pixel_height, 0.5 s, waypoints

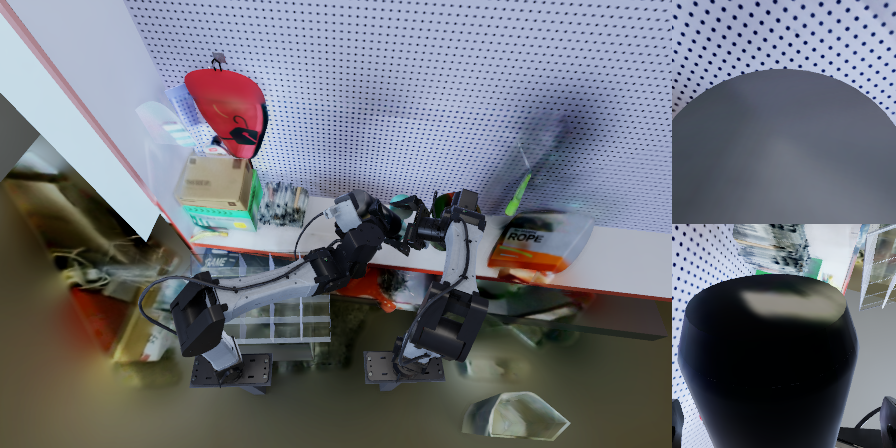R 142 743 470, -82 39 42, -31 32 -89, 97. L 73 684 473, 20 20 96, 80 -60 -4, 66. Camera 1314, 0 85 53, 100 0 0

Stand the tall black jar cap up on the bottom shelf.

R385221561497499499501 L365208630500500500460
